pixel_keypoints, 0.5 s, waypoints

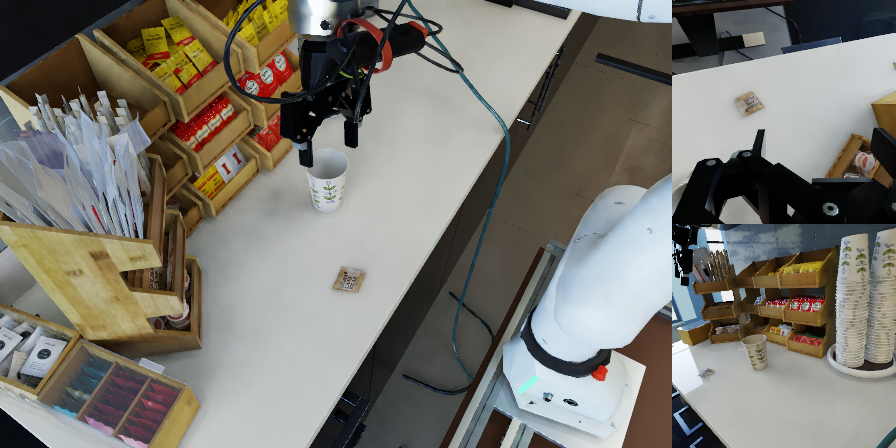R -9 -94 757, 3 87 49, -69 37 -62, 88. Camera 862, -1 -62 -79

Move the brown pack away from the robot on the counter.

R500317545528421538469451559
